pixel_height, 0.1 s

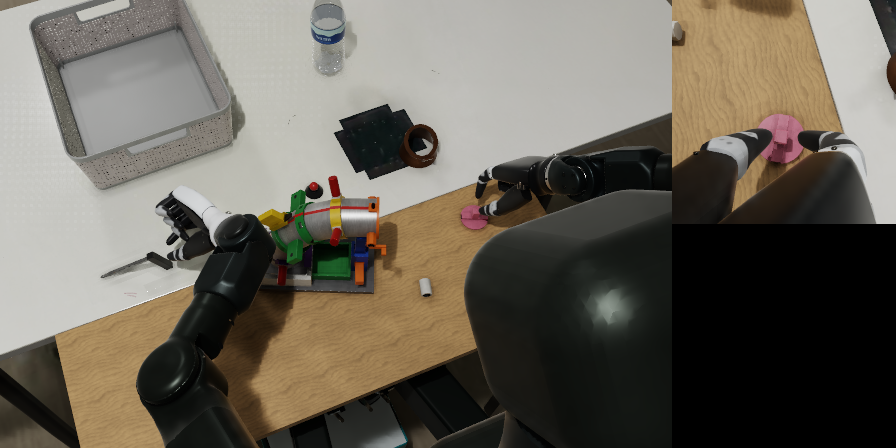R 246 1056 614, -54 84 -4, -14 -5 99, 20, tips -21 56 216, -14 91 210, -21 60 145, -42 70 137, -64 81 133. L -276 1052 524, -61 75 -25, -17 18 97, 20, tips 24 97 184, 18 139 182, 26 99 132, 45 106 120, 66 117 112. Camera 1107, 0 88 48, 100 0 0

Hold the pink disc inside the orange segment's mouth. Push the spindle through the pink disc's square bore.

R477208040499499500509t500500500i500499500 L162254050500498499508t500501500i500499500
